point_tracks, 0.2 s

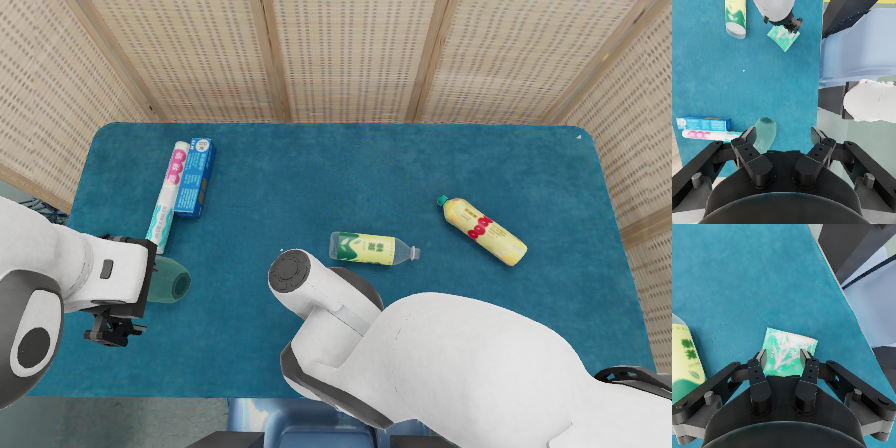R 8 212 826, 23 44 87, -44 84 -31, 53. L -296 115 580, 4 36 93, -3 93 -36, 85. Camera 890, 0 -36 -93
0: (325.6, 306.4, 0.722)
1: (346.6, 305.1, 0.837)
2: (332.2, 335.4, 0.814)
10: (94.5, 281.4, 0.468)
11: (137.3, 333.1, 0.561)
12: (151.4, 265.0, 0.599)

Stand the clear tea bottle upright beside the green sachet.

0: (329.3, 298.4, 0.679)
1: (353.2, 289.9, 0.800)
2: (333.1, 336.7, 0.767)
10: (69.1, 264.4, 0.487)
11: (113.5, 318.4, 0.579)
12: (131.5, 253.5, 0.618)
